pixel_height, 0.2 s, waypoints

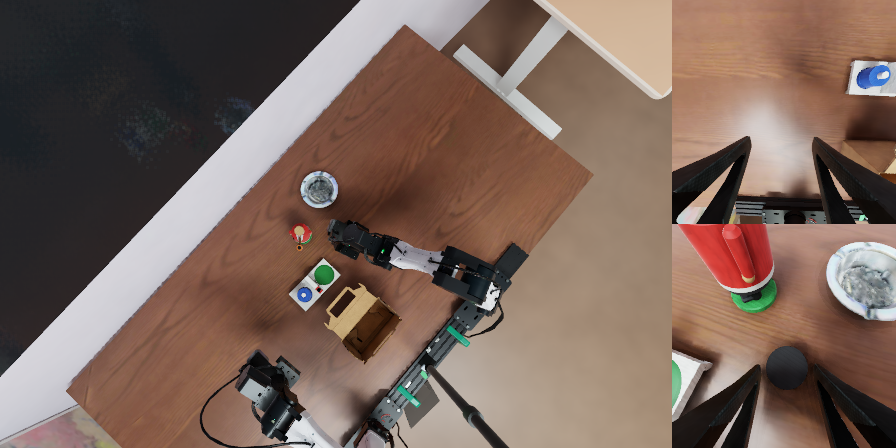R -3 1323 142, -59 76 27, 41 0 91, 55. L -170 1162 -236, -19 97 16, 67 1 74, 61. Camera 1345, -1 99 13, 100 1 0

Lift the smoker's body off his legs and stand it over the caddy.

R338235043501499503499 L275372183500500500499
